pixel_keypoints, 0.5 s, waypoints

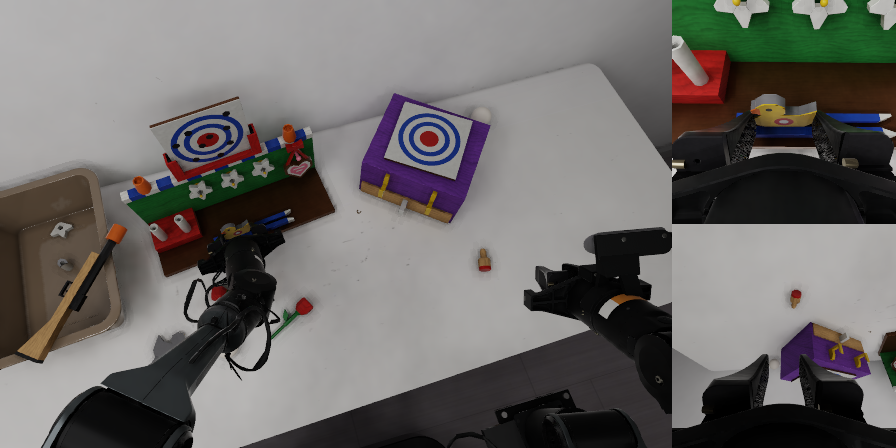R 300 68 588, -4 -24 97, -100 9 -2, 30. L -176 21 777, -28 -36 89, 92 -37 14, 49. Camera 767, 0 -39 -92

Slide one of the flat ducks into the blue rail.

R776631500734572500701577500 L403566498412512497381530499
